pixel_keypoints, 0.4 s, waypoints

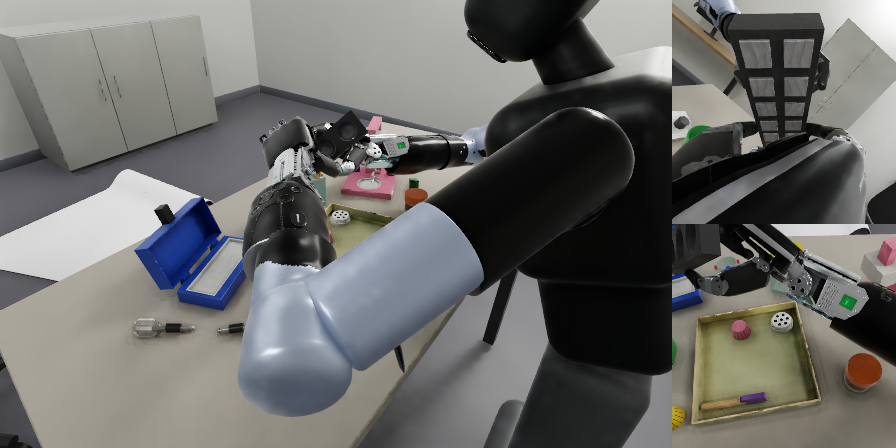R -33 -119 704, -48 38 -79, -63 -77 1, 45, tips 1 14 145, -9 76 134, -10 40 76, -28 43 76, -45 48 72. L -28 -129 654, 33 -20 92, -62 -79 4, 69, tips -21 -6 143, -11 75 131, 0 49 79, 16 48 69, 34 54 70. Camera 496, 0 -83 -56

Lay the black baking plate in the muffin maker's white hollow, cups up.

R512377498485405497478391496i500500500 L459391549471352540505418542t500501500i500500500
